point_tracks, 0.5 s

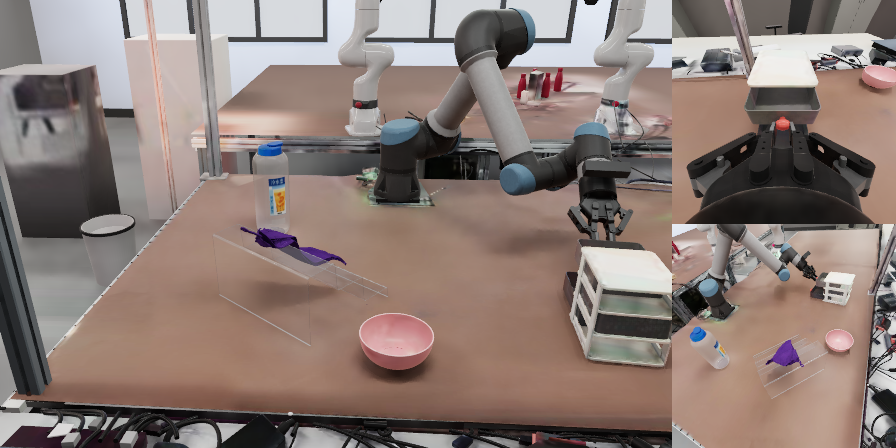R 566 39 1170, -13 87 -47, -99 -6 16, 19. Camera 632, 0 -92 -40
0: (597.9, 194.6, 1.226)
1: (612.8, 243.1, 1.167)
2: (593.2, 241.8, 1.173)

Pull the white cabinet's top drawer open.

0: (593.1, 188.6, 1.262)
1: (602.7, 235.3, 1.205)
2: (592.8, 234.6, 1.208)
